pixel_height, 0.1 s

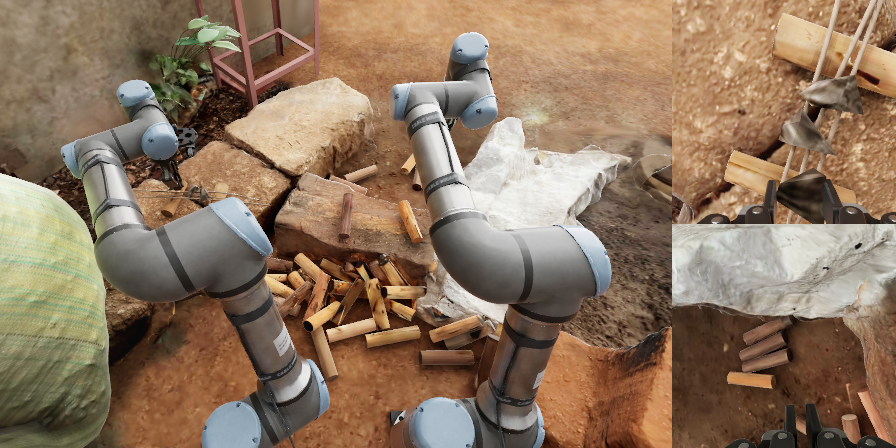R 339 752 857, 13 96 25, -53 28 -80, 11. L -439 876 750, 0 100 1, 22 1 -97, 34. Camera 1100, 2 82 57, 100 -3 0

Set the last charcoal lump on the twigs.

R447131348500500500499 L180188200500500500466
